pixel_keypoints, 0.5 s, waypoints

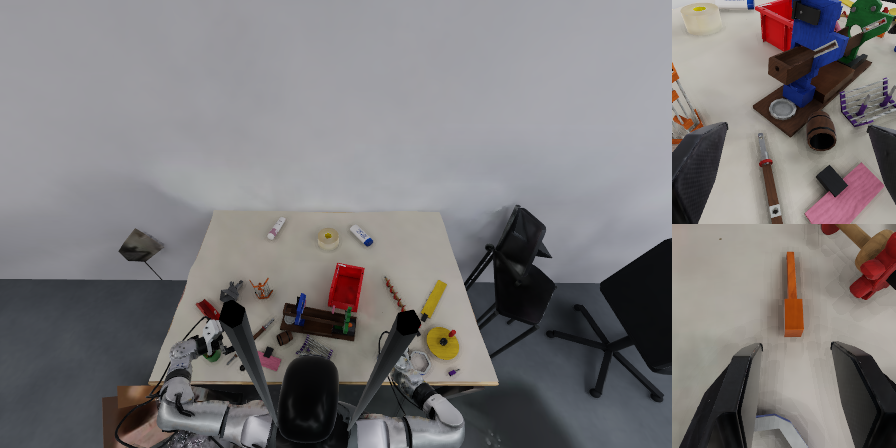R 221 425 994, 18 -13 98, 98 15 -16, 36. L -308 341 884, 79 -18 59, 56 62 -55, 81. Camera 1061, 1 -65 -76

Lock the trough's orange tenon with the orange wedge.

R562695540552664536569669535 L366681500411679497399636503
